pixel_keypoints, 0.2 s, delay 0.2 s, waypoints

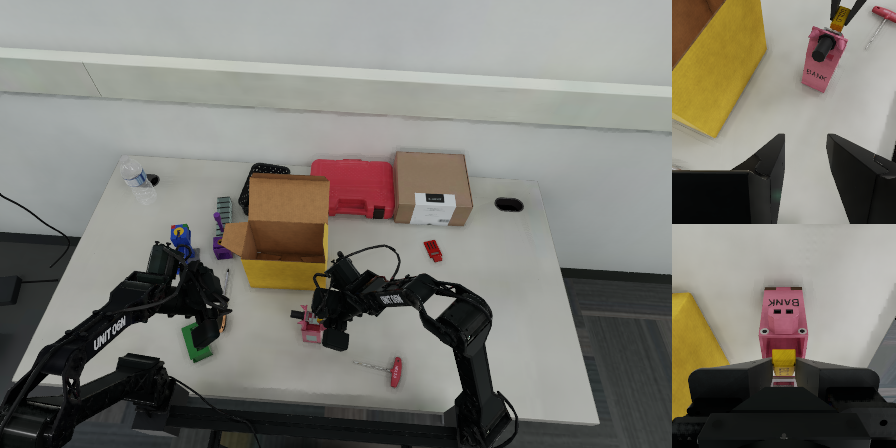R -29 239 1040, -52 42 74, -12 83 -55, 19. L -256 189 944, 58 23 78, 36 78 -50, 24. Camera 1136, 2 -55 -84

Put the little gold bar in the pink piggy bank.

R510624510486636505485647515 L345615500392637498387607502
